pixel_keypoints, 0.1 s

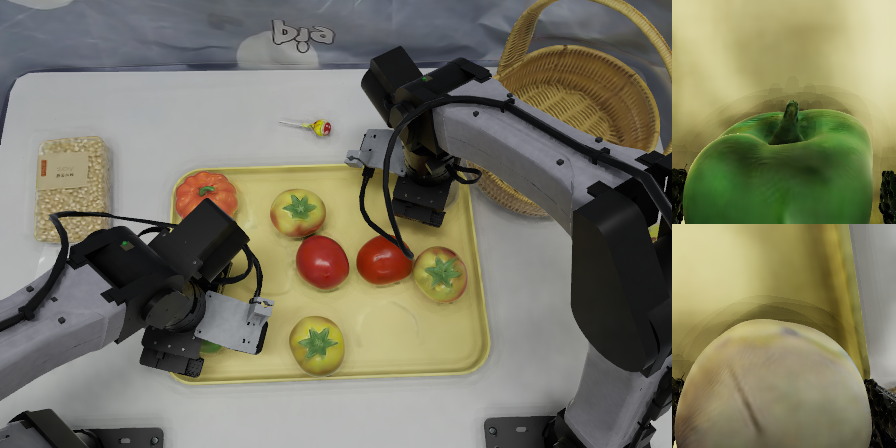R 132 -50 742, 18 25 95, 32 -93 18, 86. L -172 121 679, 0 31 95, -22 93 -30, 93. Camera 721, 1 -32 -95

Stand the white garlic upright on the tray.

R592399500583494501603400499 L343617510355711505382577510
